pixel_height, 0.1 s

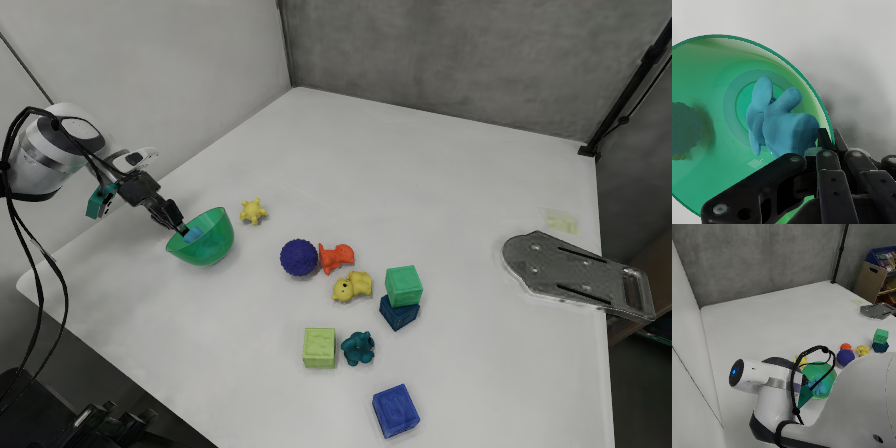R -384 530 478, 57 76 -32, -67 65 36, 4. Camera 584, -3 73 68, 100 4 0

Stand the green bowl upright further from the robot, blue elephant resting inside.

R187225064508499514497
